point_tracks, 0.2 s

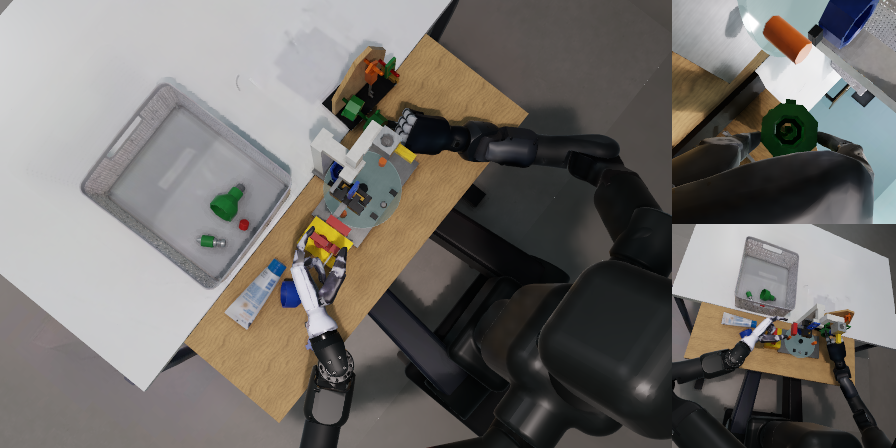R 93 -198 1291, -84 -25 49, -55 38 -75, 46, tips -30 90 162, -35 153 177, -32 94 110, -52 98 108, -68 101 103. L -12 36 1160, 59 -81 0, -81 -59 6, 58, tips -7 102 161, -6 181 165, 9 105 109, 27 109 111, 48 115 108. Camera 1351, 0 -10 -99
0: (435.9, 137.4, 1.233)
1: (389.7, 122.3, 1.316)
2: (373.8, 130.8, 1.267)
3: (-0.030, 0.090, 0.162)
4: (-0.035, 0.153, 0.177)
5: (-0.032, 0.094, 0.110)
6: (-0.052, 0.098, 0.108)
7: (-0.068, 0.101, 0.103)
10: (290.5, 296.7, 1.160)
11: (312.2, 231.0, 1.162)
12: (346.5, 256.3, 1.157)
13: (-0.007, 0.102, 0.161)
14: (-0.006, 0.181, 0.165)
15: (0.009, 0.105, 0.109)
16: (0.027, 0.109, 0.111)
17: (0.048, 0.115, 0.108)

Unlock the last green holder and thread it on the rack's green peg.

0: (434.6, 136.7, 1.235)
1: (383.0, 124.4, 1.300)
2: (378.2, 127.0, 1.285)
10: (290.5, 296.8, 1.160)
11: (311.4, 230.5, 1.162)
12: (347.3, 256.8, 1.157)
13: (-0.007, 0.103, 0.161)
14: (-0.006, 0.180, 0.165)
